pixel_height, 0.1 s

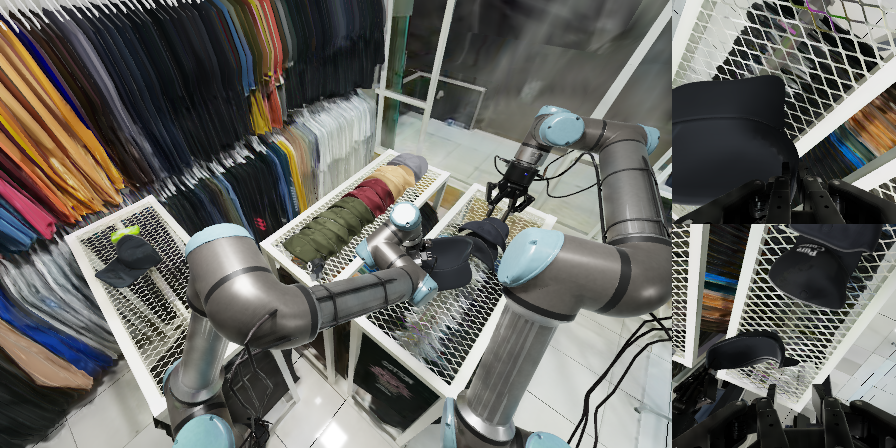R 489 640 639, -29 89 -36, 93 17 -33, 41. L 250 792 617, 27 91 32, -96 27 5, 11. Camera 955, -1 72 69, 100 2 0

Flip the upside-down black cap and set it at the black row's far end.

R493217309499498500499 L416239187550513496489
